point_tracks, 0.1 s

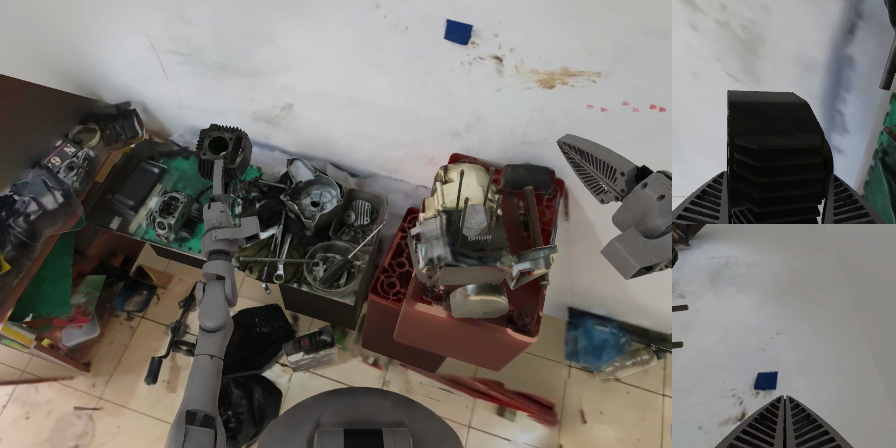R 342 -118 778, -56 -70 43, -1 -52 -85, 0. L -293 -129 1370, -8 -86 51, 4 51 86, 75. Camera 1296, -1 -47 -88
0: (634.2, 199.3, 0.726)
1: (565.9, 147.8, 0.786)
2: (570.9, 139.0, 0.769)
10: (221.5, 213.6, 1.309)
11: (226.8, 184.9, 1.411)
12: (218.6, 163.3, 1.330)

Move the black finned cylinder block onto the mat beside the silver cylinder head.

0: (634.2, 199.3, 0.725)
1: (566.0, 147.8, 0.786)
2: (571.0, 139.0, 0.769)
10: (215.3, 214.5, 1.338)
11: (214.7, 183.7, 1.425)
12: (210.7, 171.0, 1.379)
